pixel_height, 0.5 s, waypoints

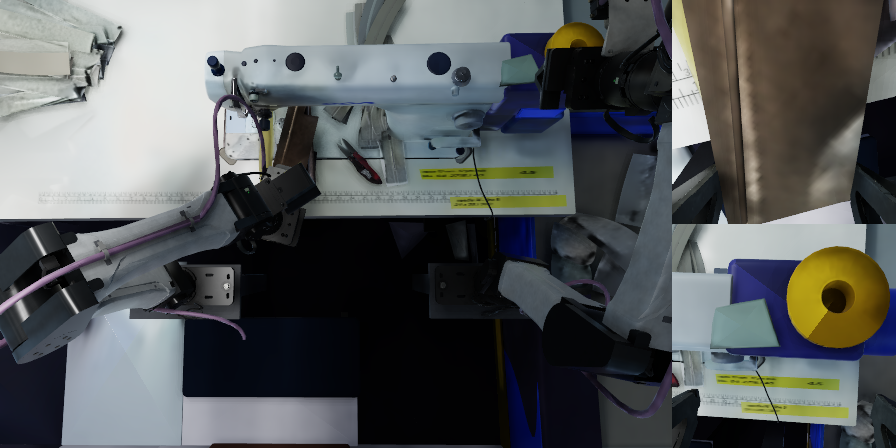R 301 557 251, -3 90 44, 100 3 2, 90. L -131 816 93, 1 100 4, 97 0 -25, 64. Camera 853, -2 99 11, 100 2 0

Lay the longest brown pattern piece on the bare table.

L214201043502578501495
